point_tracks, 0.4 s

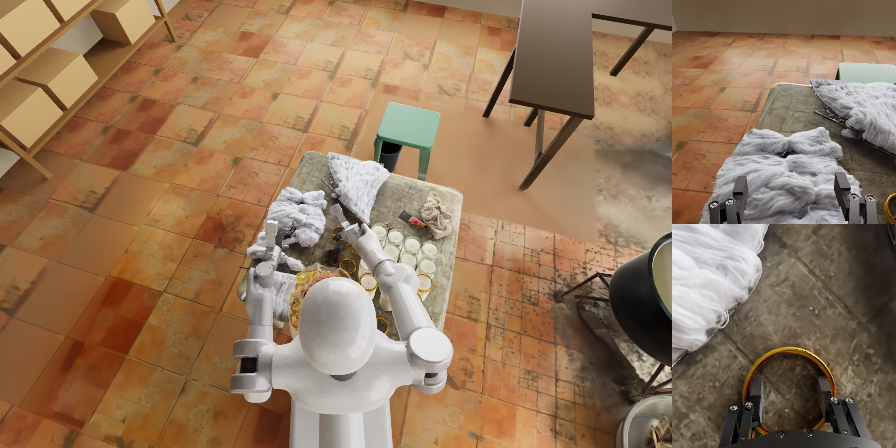R 20 45 1619, -24 -2 97, 86 -48 20, 44. L -212 -2 1390, 14 -72 68, 99 11 -9, 71. Camera 1454, -1 -49 -87
0: (347.0, 234.9, 1.503)
1: (334.3, 236.9, 1.613)
2: (346.0, 230.3, 1.626)
10: (275.7, 246.4, 1.308)
11: (294.3, 224.8, 1.386)
12: (272.3, 222.4, 1.394)

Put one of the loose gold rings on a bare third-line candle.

0: (346.3, 236.0, 1.504)
1: (332.6, 239.0, 1.613)
2: (346.1, 231.4, 1.629)
